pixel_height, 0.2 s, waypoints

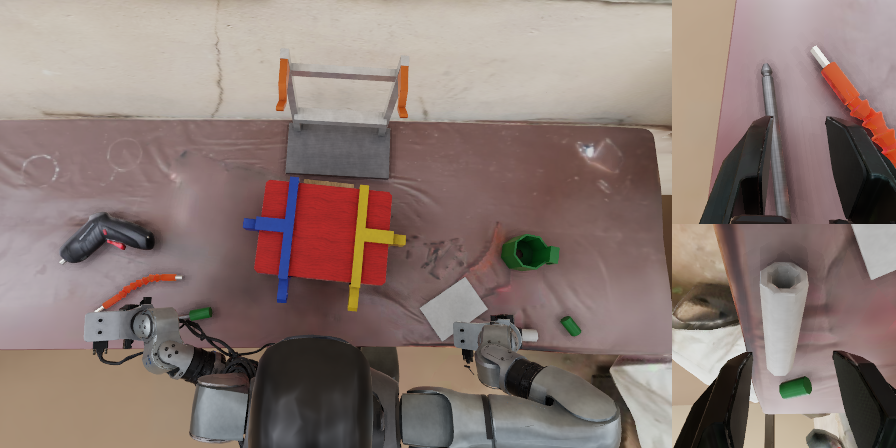R 364 810 -81, 47 88 0, 3 -2 100, 43. L -411 810 -54, -72 69 1, -2 -3 100, 30. Camera 860, 2 98 17, 100 -2 0

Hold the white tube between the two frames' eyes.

R509336050498500499501 L121325052498491498499
